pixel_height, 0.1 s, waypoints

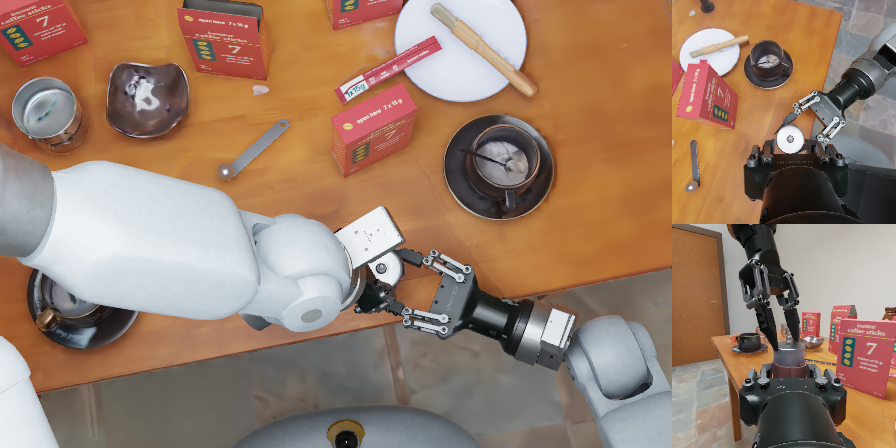R 47 1187 201, -92 11 38, 38 0 92, 52. L 49 1144 196, 30 94 17, 49 0 -87, 51. Camera 1273, 0 98 21, 100 0 0

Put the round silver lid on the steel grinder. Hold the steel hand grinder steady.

R375273084499501499459 L377270128500500501510
